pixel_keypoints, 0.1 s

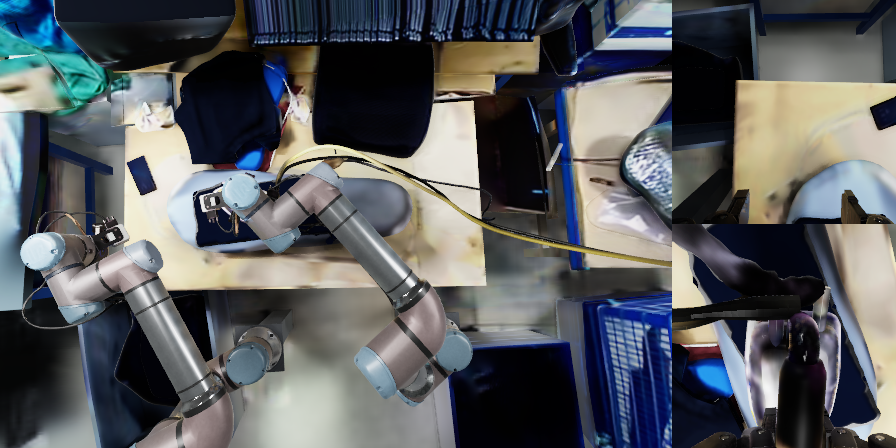R -260 -65 1222, -21 1 98, -32 94 -8, 31. L -588 76 1187, -1 7 100, -2 -100 7, 70. Camera 1543, 0 -7 -100

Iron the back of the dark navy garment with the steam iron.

R446433496445434496441444498 L258541500283515500282569500
